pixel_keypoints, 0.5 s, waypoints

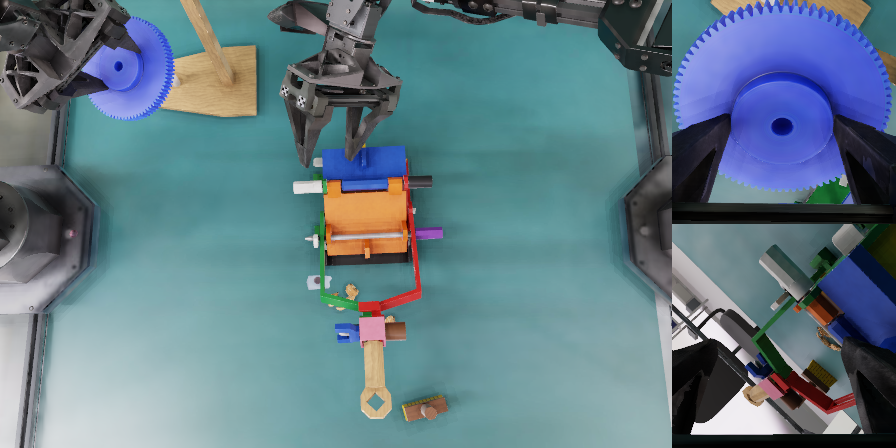R -9 -88 714, -27 84 47, 72 -15 67, 70. L -259 -186 680, 31 -6 95, 74 -61 -28, 55. Camera 792, -5 -22 -97

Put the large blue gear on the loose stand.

R520252500464397498519390502 L251167606310220611292250580
